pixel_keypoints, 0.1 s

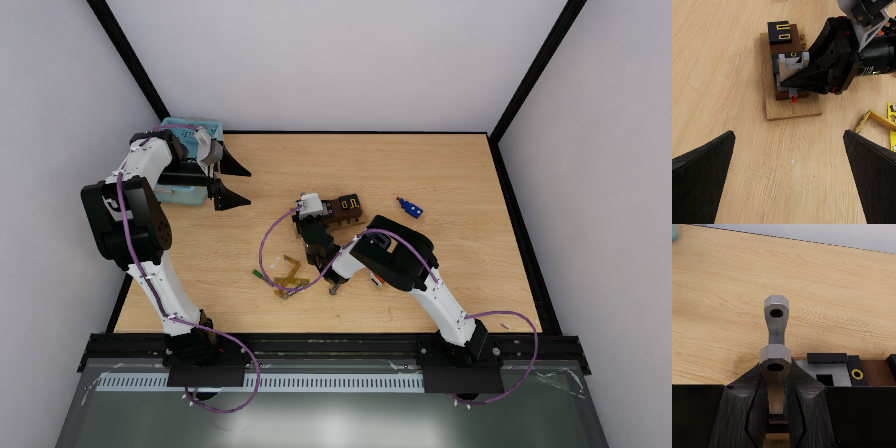R -91 -52 927, -24 -84 49, 97 -21 12, 10. L -230 -98 814, 96 1 28, 14 85 -51, 89. Camera 849, 0 -50 -86

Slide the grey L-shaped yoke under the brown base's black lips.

R478526499466474499473472498 L361440500
